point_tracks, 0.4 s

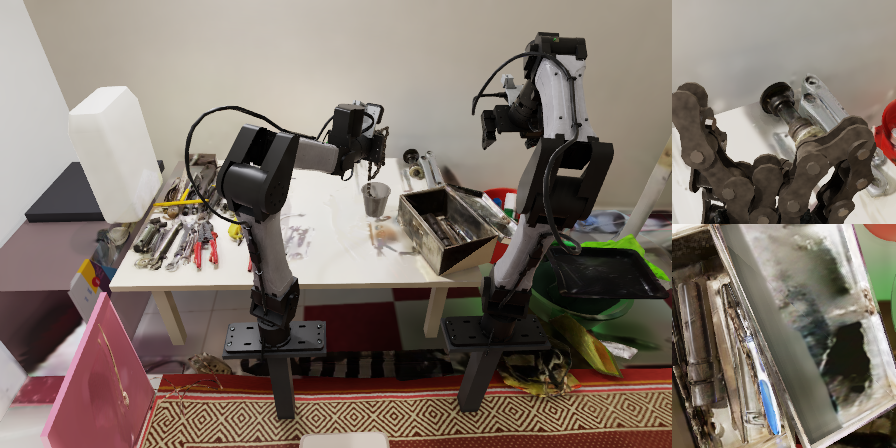R 374 -176 918, 0 42 91, 100 -1 0, 94. L 98 -213 1054, 45 -32 83, 88 29 -37, 22. Camera 730, 0 -78 -62
0: (529.4, 106.8, 0.809)
1: (480.6, 143.9, 0.917)
2: (532.4, 143.5, 0.918)
10: (355.1, 148.0, 0.955)
11: (382.6, 141.5, 1.046)
12: (367.4, 138.0, 1.062)

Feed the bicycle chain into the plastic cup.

0: (529.5, 106.7, 0.809)
1: (480.6, 143.8, 0.917)
2: (532.4, 143.5, 0.918)
10: (354.7, 164.9, 0.992)
11: (376.7, 161.5, 1.093)
12: (369.7, 159.6, 1.100)
